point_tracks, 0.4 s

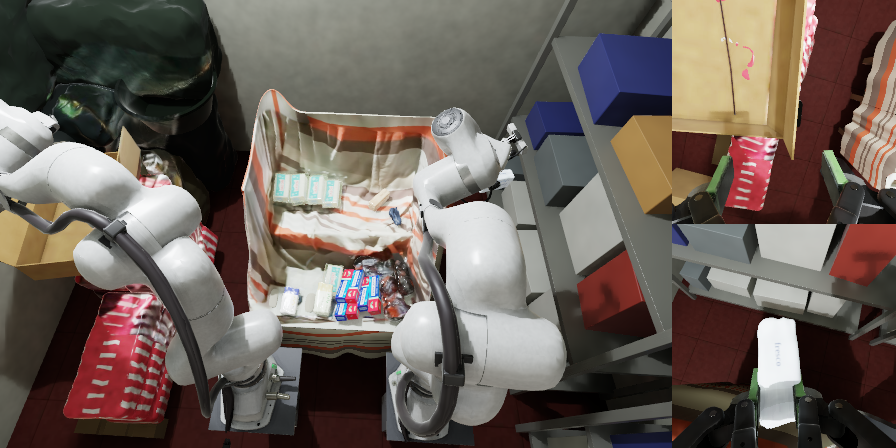R 427 -124 1060, 58 25 77, 26 84 -47, 29. L -748 -122 1080, -4 38 93, 97 -22 13, 80. Camera 1240, 0 -51 -86
0: (478.7, 162.3, 0.967)
1: (487.7, 171.6, 1.071)
2: (495.8, 185.8, 1.048)
10: (39.1, 157.3, 0.969)
11: (86.9, 176.6, 1.086)
12: (49.1, 184.0, 1.073)

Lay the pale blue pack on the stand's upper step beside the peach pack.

0: (453.3, 152.3, 0.953)
1: (464.8, 166.7, 1.055)
2: (468.7, 172.2, 1.045)
10: (39.1, 157.4, 0.969)
11: (86.8, 176.7, 1.086)
12: (49.1, 184.1, 1.073)
